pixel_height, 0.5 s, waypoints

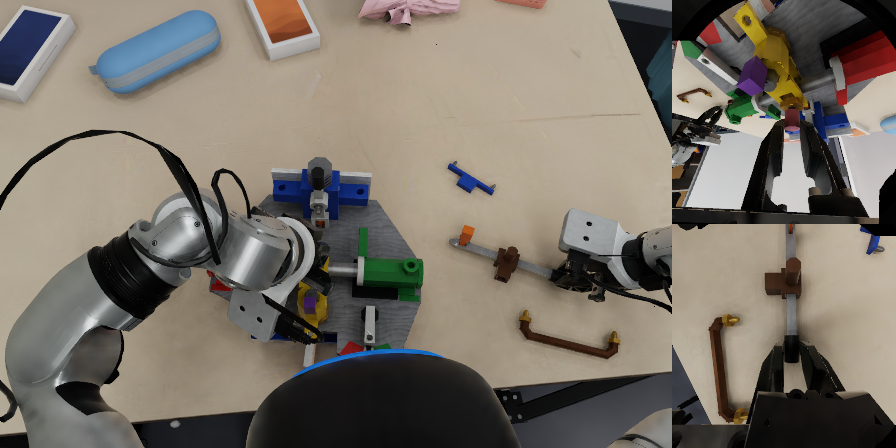R 298 679 279, -45 87 18, 36 0 93, 17. L -23 547 256, 28 86 42, -84 0 54, 16. Camera 696, 0 89 46, 100 0 0

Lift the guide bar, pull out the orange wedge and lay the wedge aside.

R564276017500500500483 L314253141500501500484
